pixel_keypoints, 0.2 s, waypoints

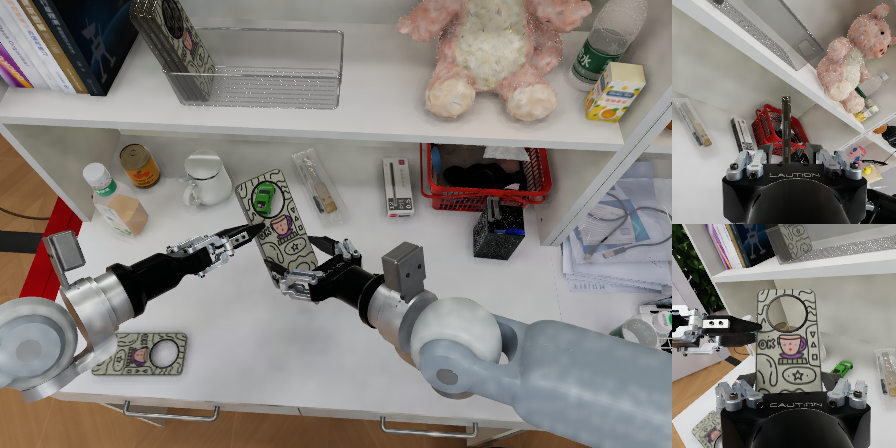R -70 39 724, -69 -30 66, 72 -40 57, 80. L -120 6 689, 72 -40 56, 60 -4 -80, 43. Camera 922, 0 -48 -88

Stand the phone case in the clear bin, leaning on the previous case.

R509585500429559505475520496 L342559506428501509410504502
